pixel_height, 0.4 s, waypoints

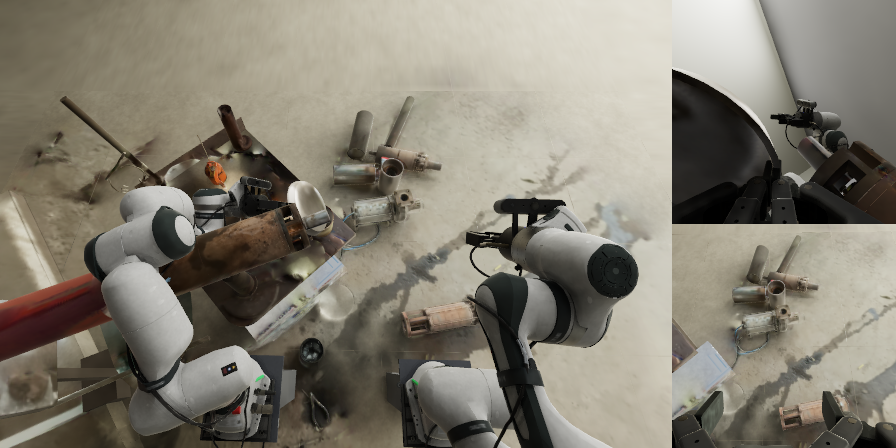R 364 712 287, 1 86 50, 100 1 -3, 89. L -157 880 459, 89 -40 -23, -45 -83 -33, 4. Camera 1121, -1 91 41, 100 2 0

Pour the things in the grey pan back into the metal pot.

L290198273498511524496
